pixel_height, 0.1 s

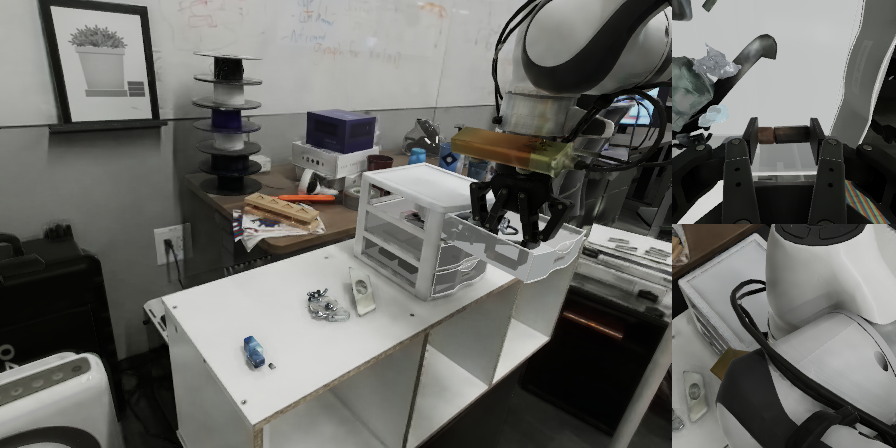R 265 261 529, 0 99 -10, 66 -8 -75, 46. Camera 393, 3 40 91, 100 -7 0

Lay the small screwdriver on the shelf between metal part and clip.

R512242148500500500460
